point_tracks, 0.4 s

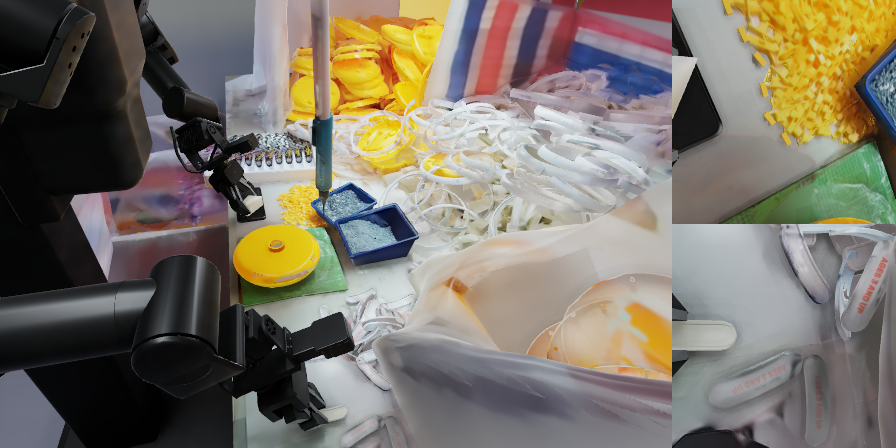R -31 289 608, 43 69 58, 16 58 -80, 19. L -231 -51 1060, 50 74 45, -16 59 -80, 58. Camera 613, -1 -81 -59
0: (274.5, 376.2, 0.538)
1: (314.1, 400.5, 0.624)
2: (317.2, 425.0, 0.592)
10: (221.2, 168.8, 1.007)
11: (244.5, 213.1, 1.029)
12: (254.2, 197.1, 1.091)

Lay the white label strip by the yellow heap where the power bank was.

0: (274.5, 376.2, 0.538)
1: (313.5, 396.1, 0.630)
2: (317.8, 430.0, 0.586)
10: (221.6, 168.7, 1.007)
11: (244.0, 214.5, 1.023)
12: (255.4, 195.6, 1.097)
